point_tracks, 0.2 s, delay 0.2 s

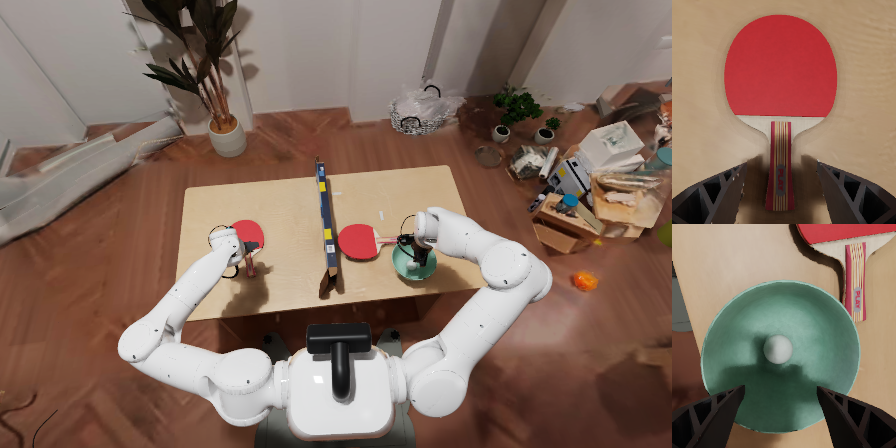R 286 102 1255, 1 39 92, 5 -92 39, 50. L -337 101 1288, -9 12 99, 96 -26 11, 43. Camera 1301, 1 -50 -87
0: (425.8, 241.4, 1.144)
1: (418.5, 262.9, 1.241)
2: (417.8, 243.7, 1.268)
10: (235.3, 250.7, 1.169)
11: (250.4, 249.7, 1.292)
12: (232.9, 254.6, 1.284)

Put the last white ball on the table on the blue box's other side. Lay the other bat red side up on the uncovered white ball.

0: (425.1, 243.4, 1.156)
1: (418.1, 264.7, 1.252)
2: (417.4, 245.4, 1.280)
10: (235.6, 250.6, 1.169)
11: (250.7, 249.7, 1.292)
12: (233.1, 254.5, 1.284)
